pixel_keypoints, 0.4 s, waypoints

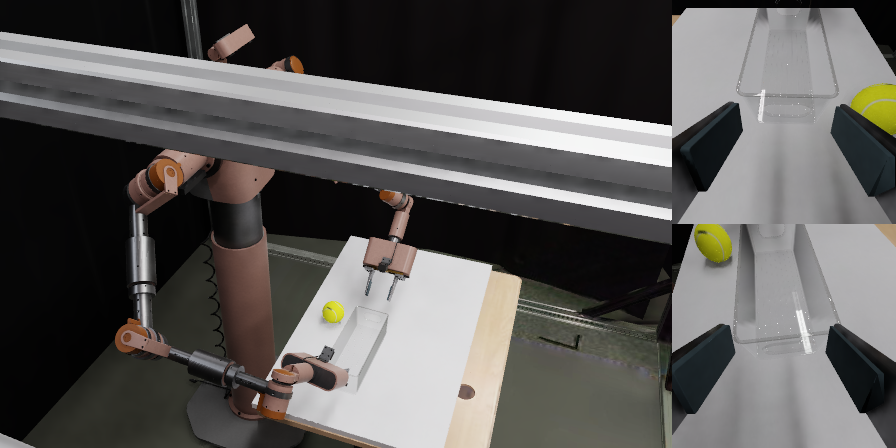R -7 366 1630, 36 15 92, 87 29 -39, 63. L 124 204 1873, -30 92 -26, -92 -22 31, 61. Camera 1328, 0 -83 -56

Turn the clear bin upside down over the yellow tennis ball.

R481729492484714492512729495 L554547500531599500554608501
